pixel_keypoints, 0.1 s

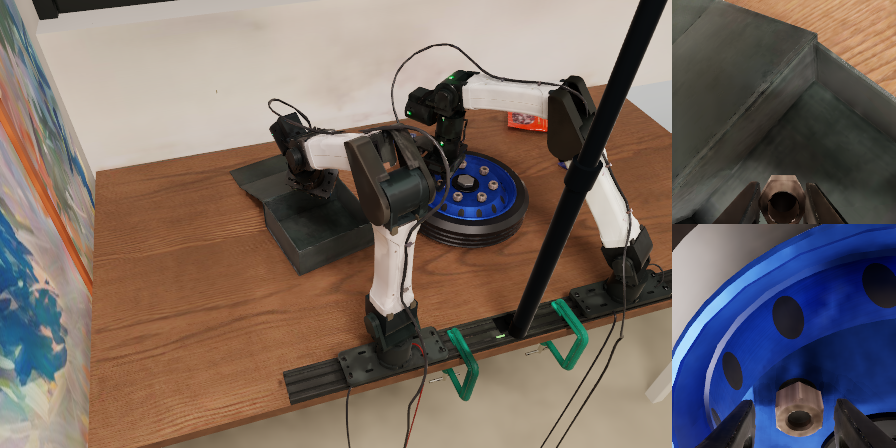R 249 -99 1262, 2 73 69, 56 -58 59, 37. L -44 -87 1198, 9 14 99, 94 33 -13, 20. Camera 912, 0 -71 -70

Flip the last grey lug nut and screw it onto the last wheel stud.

R611374500600446502609429499 L473424500487446501474439499
